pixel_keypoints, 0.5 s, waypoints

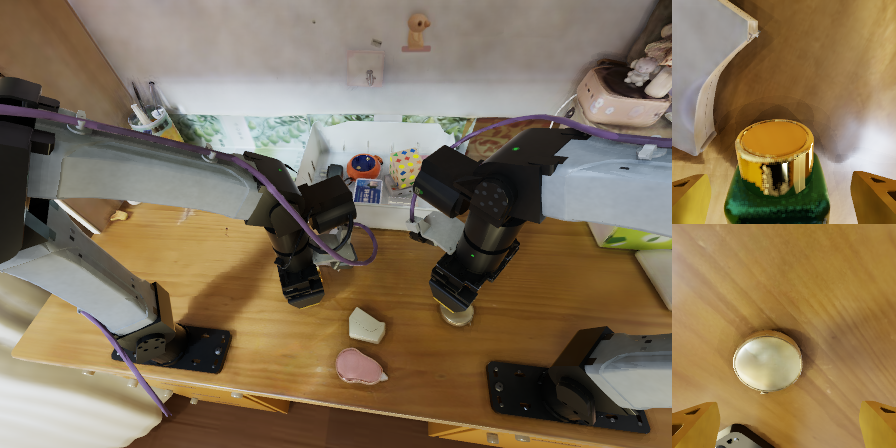R 202 90 491, 11 58 81, 72 -61 34, 68. L -59 102 578, 7 58 81, 27 77 -58, 67. Camera 543, -8 -59 -81

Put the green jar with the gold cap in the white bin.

R654542482614634478646572490 L456530500474611503464554497
